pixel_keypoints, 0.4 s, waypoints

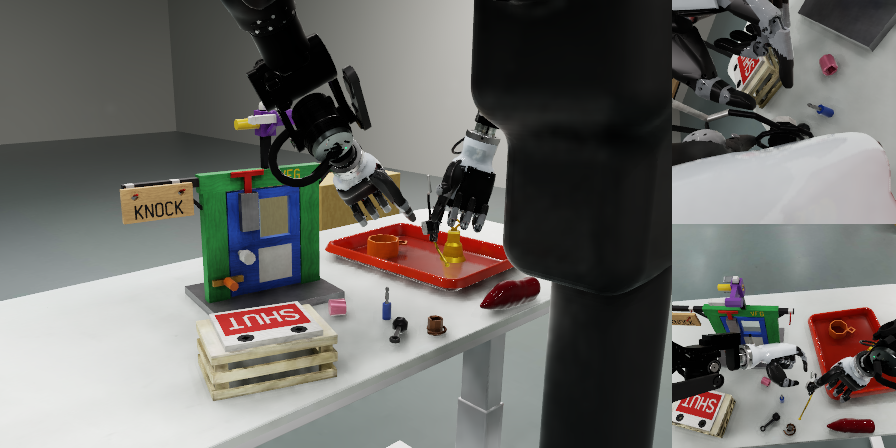R 155 7 980, -66 64 -40, 4 56 83, 46, tips -28 99 193, -36 171 215, -42 112 160, -63 117 152, -84 123 145. L 116 -14 977, 80 58 14, -6 -15 99, 36, tips 22 115 189, 23 188 198, 32 129 148, 54 134 141, 75 138 136. Camera 391, 0 -97 -25

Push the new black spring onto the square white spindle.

R640438500598501519596511481t500500500i500500500 L528439504584501507592509502t500501500i500500500
